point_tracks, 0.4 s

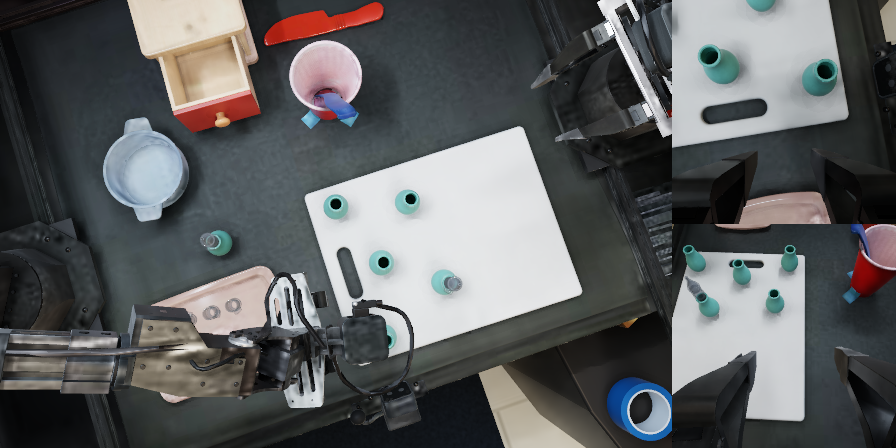R 245 -130 547, -70 35 62, -39 -92 8, 61. L -12 135 653, 35 2 94, 15 99 -8, 43. Camera 753, 0 -9 -100
0: (674.3, 47.5, 0.472)
1: (568.8, 141.3, 0.544)
2: (538.4, 76.5, 0.550)
10: (286.8, 342.0, 0.541)
11: (330.2, 347.4, 0.650)
12: (323.3, 300.6, 0.656)

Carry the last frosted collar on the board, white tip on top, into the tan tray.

0: (674.3, 47.5, 0.472)
1: (568.9, 141.3, 0.544)
2: (538.5, 76.5, 0.550)
10: (347.8, 325.6, 0.513)
11: (384.6, 334.3, 0.621)
12: (376.4, 285.0, 0.627)
